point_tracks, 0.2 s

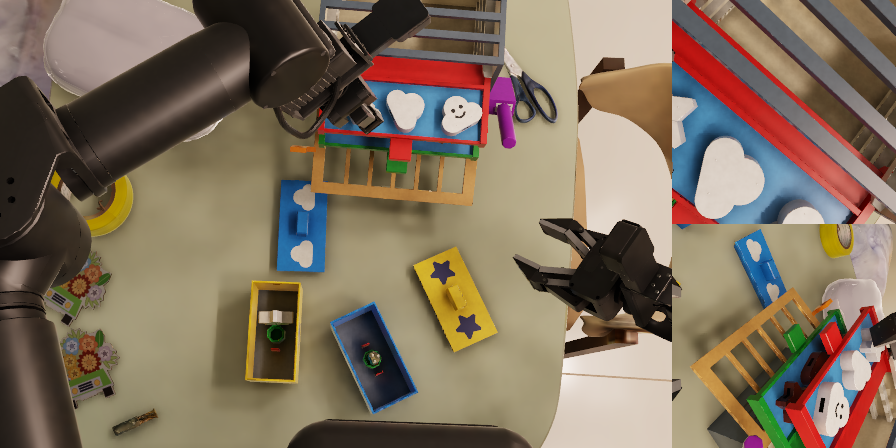R 250 28 986, -65 -36 67, 61 -78 18, 49. L 23 -158 987, 24 -2 97, 58 81 -13, 60. Camera 1168, 0 -22 -97
0: (623.6, 286.4, 0.906)
1: (521.3, 268.5, 0.980)
2: (552.7, 224.9, 0.992)
10: (330.7, 81.7, 0.870)
11: (373.5, 122.4, 0.982)
12: (336.1, 71.7, 0.992)

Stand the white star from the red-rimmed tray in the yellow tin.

0: (623.6, 286.5, 0.906)
1: (521.1, 268.7, 0.980)
2: (552.8, 224.8, 0.992)
10: (331.1, 84.0, 0.877)
11: (373.5, 124.5, 0.988)
12: (336.2, 73.8, 0.999)
